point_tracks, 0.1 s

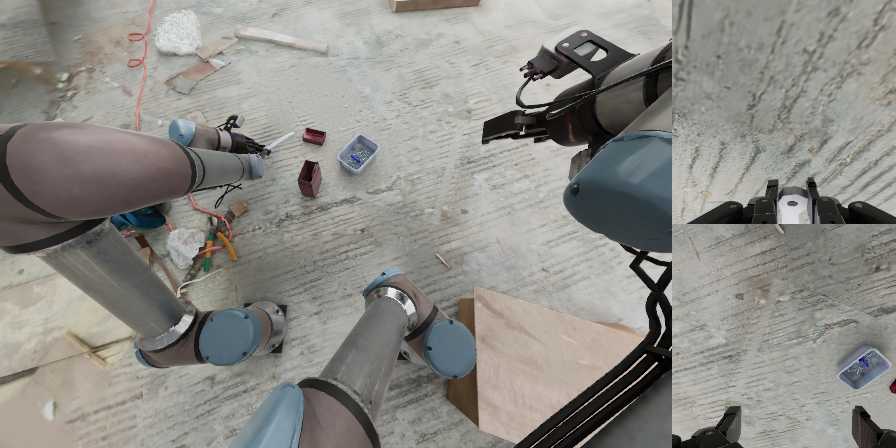R 316 -159 397, 5 -17 98, -100 -1 5, 87. L -281 -294 865, 49 -15 86, -68 -69 26, 25. Camera 754, -2 -34 -94
0: (578.4, 115.5, 0.279)
1: (539.9, 136.7, 0.394)
2: (479.0, 137.0, 0.399)
10: (238.8, 145.0, 0.762)
11: (261.9, 146.6, 0.871)
12: (268.5, 153.4, 0.859)

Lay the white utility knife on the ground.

10: (240.1, 147.0, 0.771)
11: (264.5, 150.1, 0.877)
12: (267.5, 153.1, 0.872)
